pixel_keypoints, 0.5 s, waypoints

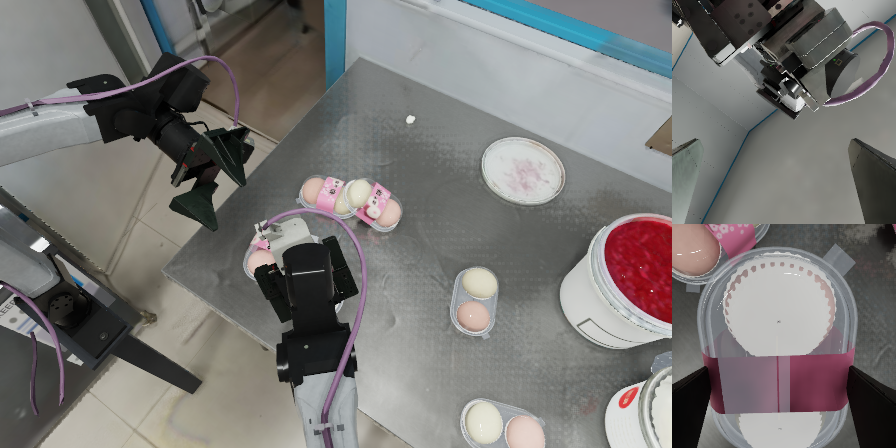R -42 92 713, -16 -37 92, 92 -38 1, 79. L -157 -32 611, 75 66 -6, 56 -68 -48, 87. Camera 823, 0 -49 -87

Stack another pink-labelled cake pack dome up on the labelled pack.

R489666443433596404476538377 L331386500408426500376504500
